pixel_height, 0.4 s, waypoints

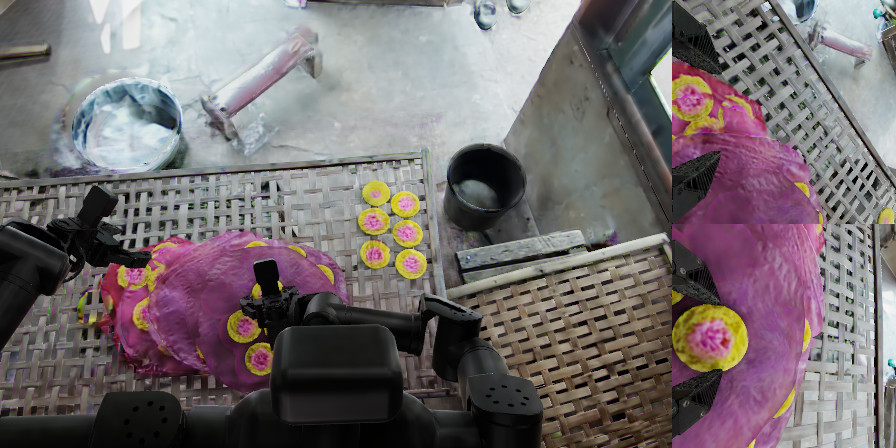R -189 1247 297, -24 85 48, 96 12 26, 75. L -474 1123 385, 25 91 34, 81 0 -58, 87. Camera 1283, -2 93 36, 100 2 0

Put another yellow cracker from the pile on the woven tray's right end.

R267293047500499500494 L138243160500500500501
